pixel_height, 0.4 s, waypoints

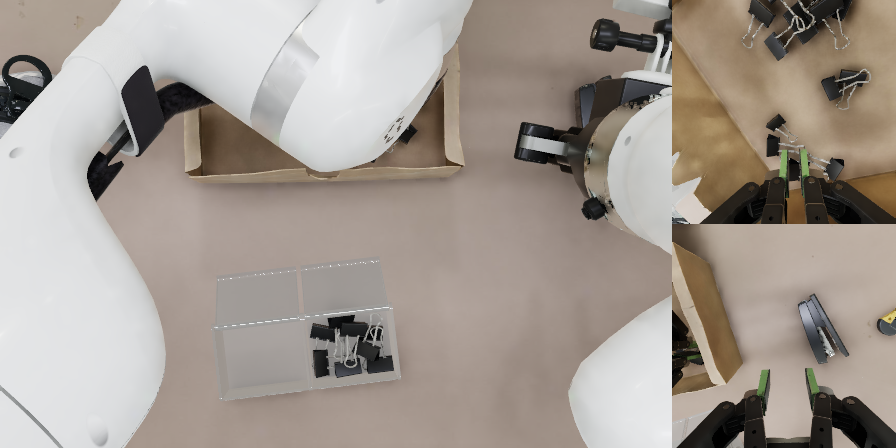R 208 675 79, 3 98 17, 98 1 -18, 36. L 54 776 121, 2 98 -19, 38 17 91, 14. Camera 805, 1 100 3, 100 -1 0

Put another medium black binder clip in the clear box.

R580151129500500500499 L365105110519544505486
